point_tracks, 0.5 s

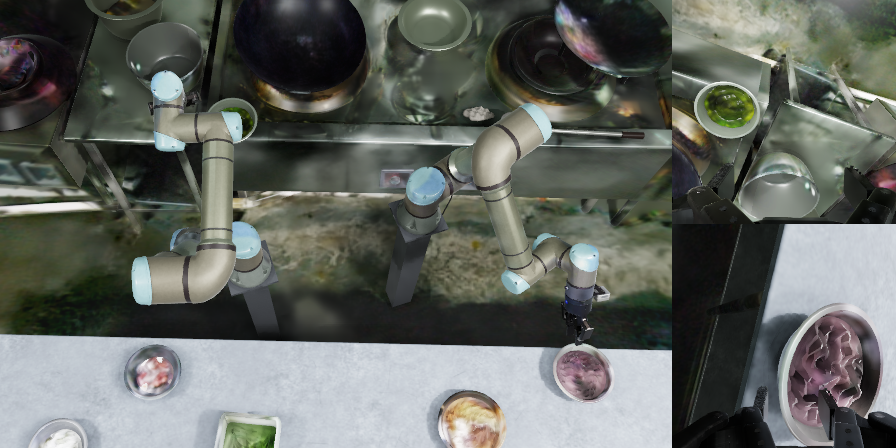R 722 343 1872, 12 84 52, 20 49 -85, 45. L -477 -348 1848, -18 -1 98, -94 29 -17, 88. Camera 1920, 0 -46 -89
0: (577.7, 306.4, 1.809)
1: (569.0, 330.3, 1.899)
2: (580.2, 344.1, 1.845)
10: (173.2, 100.0, 1.730)
11: (158.6, 112.2, 1.839)
12: (194.1, 103.0, 1.857)

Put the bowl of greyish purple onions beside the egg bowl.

0: (575.3, 317.2, 1.837)
1: (567.1, 340.6, 1.926)
2: (577.4, 353.7, 1.875)
